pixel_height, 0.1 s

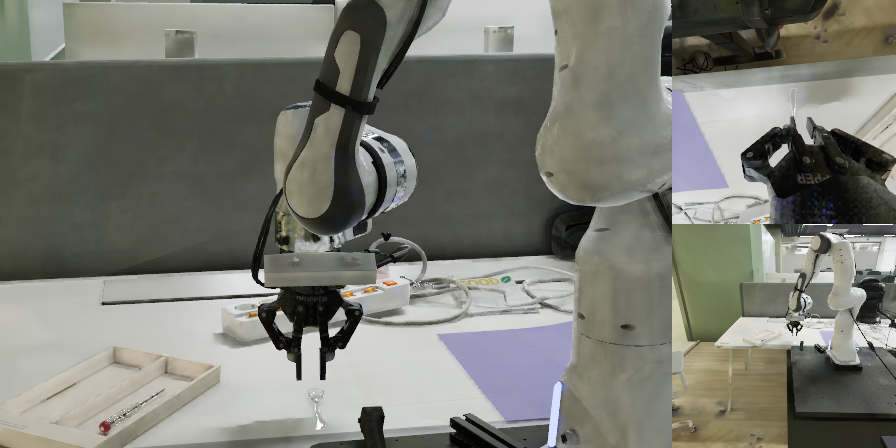R -33 521 1287, 0 100 2, -100 0 -6, 26. Camera 582, 0 25 97, 100 0 0

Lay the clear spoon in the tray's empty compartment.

R317364064498499500499
